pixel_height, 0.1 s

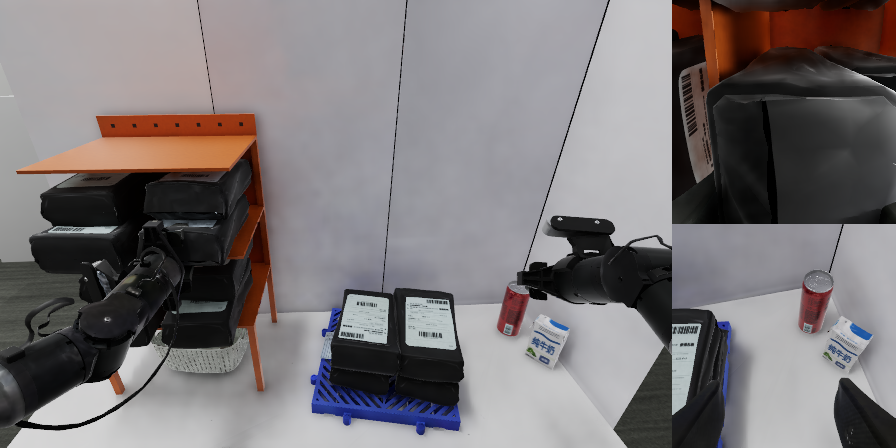R 347 342 456, 14 62 77, 99 -1 -17, 55. L -257 286 491, 0 4 100, 0 -100 4, 57. Camera 683, 0 45 89, 100 1 0

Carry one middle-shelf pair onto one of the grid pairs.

R551283341500500500499 L181241407503500500460
